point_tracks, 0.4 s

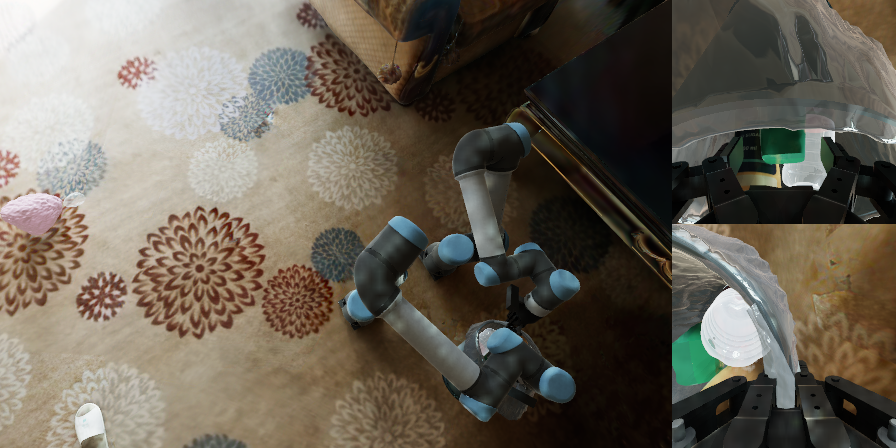R 584 360 1129, -23 67 70, 41 -59 70, 6. L 533 441 1049, 4 21 98, -89 -45 13, 65. Camera 1455, 0 -30 -96
0: (527.6, 311.4, 1.045)
1: (505.1, 331.5, 1.120)
2: (505.5, 325.3, 1.138)
10: (521.6, 369.9, 0.932)
11: (489.8, 354.9, 1.055)
12: (515.1, 368.3, 1.043)

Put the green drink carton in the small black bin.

0: (527.6, 311.4, 1.045)
1: (505.2, 330.7, 1.122)
2: (505.4, 326.0, 1.136)
10: (538.4, 376.7, 0.844)
11: (500.8, 358.9, 0.967)
12: (530.6, 374.5, 0.955)
